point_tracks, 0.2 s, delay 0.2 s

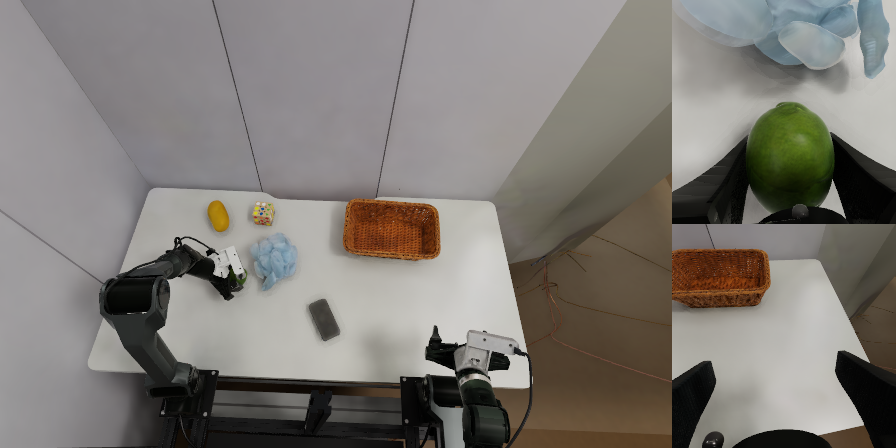R 273 244 816, 12 -39 91, 99 9 -9, 100. L -300 161 1096, 32 33 89, 47 76 -45, 60. Camera 1060, 2 -51 -86
0: (471.8, 376.0, 0.706)
1: (432.5, 331.3, 0.821)
2: (488.1, 337.9, 0.810)
10: (209.1, 269.4, 0.989)
11: (239.2, 289.9, 1.077)
12: (230.0, 267.5, 1.114)

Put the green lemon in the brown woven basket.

10: (208.0, 267.2, 0.977)
11: (236.0, 282.2, 1.074)
12: (231.4, 271.0, 1.092)
